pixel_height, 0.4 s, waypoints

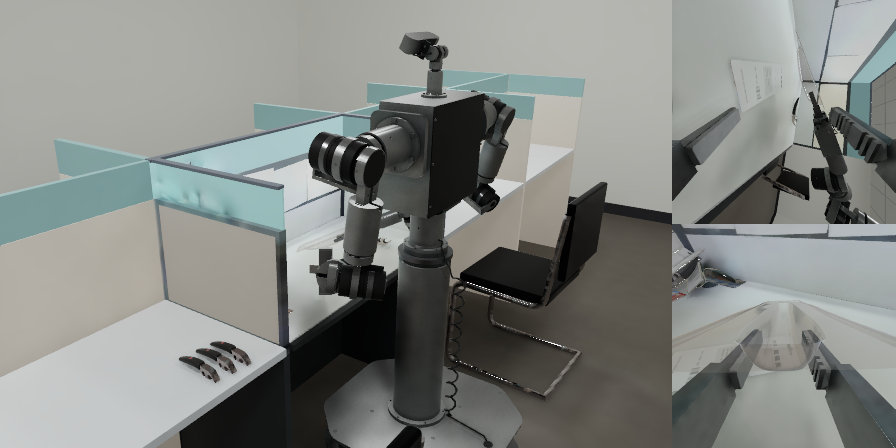R 9 810 2062, -88 44 18, 20 0 98, 33. L -31 824 1835, 1 30 95, 0 -95 30, 78. Camera 906, 0 34 94, 100 0 0

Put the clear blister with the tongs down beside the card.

R339240090500500500467 L327267082500499500500
